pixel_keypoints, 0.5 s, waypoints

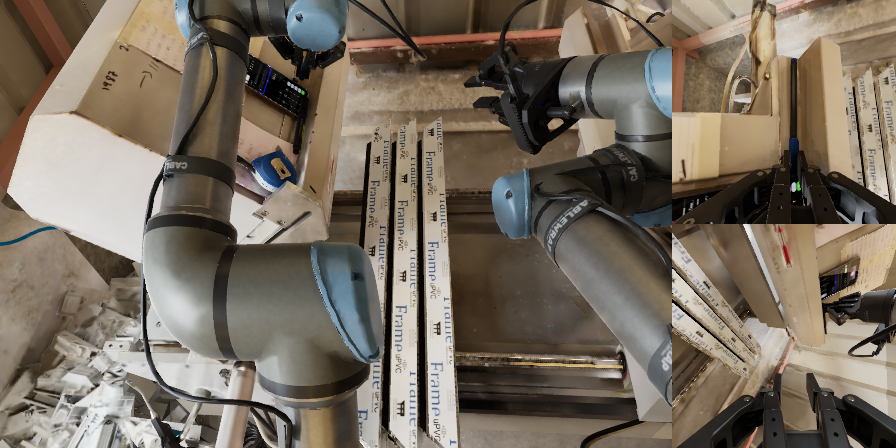R 215 -199 820, -50 -18 85, -48 -76 -44, 32. L -58 -278 977, -13 36 92, 97 22 5, 11. Camera 1060, -13 -62 -78

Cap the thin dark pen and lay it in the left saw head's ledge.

R706300500647324499636283501 L474204507473274506463270507
